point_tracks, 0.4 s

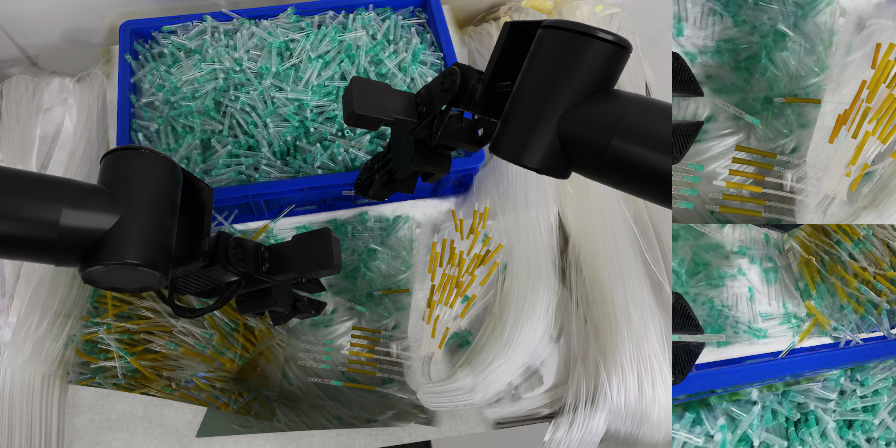R 43 -52 709, -44 33 83, -2 -93 36, 4. L -31 110 724, 44 28 85, 11 93 -36, 17. Camera 803, 0 -36 -93
0: (412.5, 151.3, 0.609)
1: (365.8, 196.3, 0.704)
2: (365.2, 181.1, 0.713)
10: (270.5, 283.4, 0.621)
11: (316.2, 309.6, 0.717)
12: (313.9, 285.1, 0.731)

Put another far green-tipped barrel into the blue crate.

0: (417.7, 134.9, 0.613)
1: (370.6, 180.5, 0.709)
2: (370.0, 168.3, 0.717)
10: (292.0, 282.3, 0.630)
11: (333.8, 308.1, 0.726)
12: (331.0, 283.7, 0.739)
